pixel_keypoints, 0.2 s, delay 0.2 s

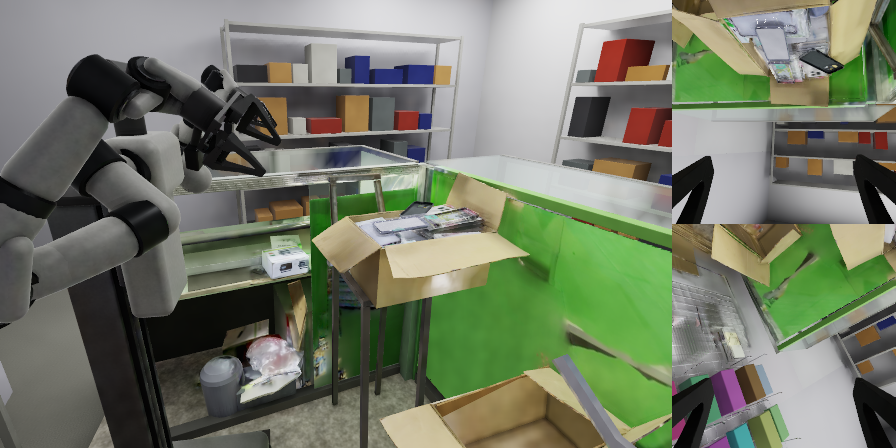R -113 -114 581, 78 53 34, 15 -68 71, 89. L -187 -289 1041, 79 55 26, -11 -30 95, 89. Base. Camera 492, 0 -94 -34

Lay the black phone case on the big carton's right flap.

B519505485
